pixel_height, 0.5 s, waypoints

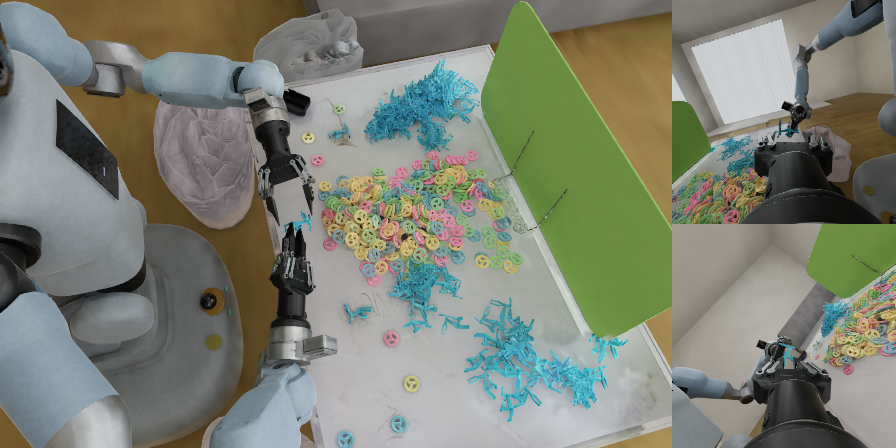R -77 850 433, 1 -6 100, 58 81 4, 21. L -78 842 458, 26 15 -95, -94 26 -22, 64. Camera 1005, 0 89 46, 100 0 0

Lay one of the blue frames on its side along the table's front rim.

R295230155500500500489 L295222161499500499497
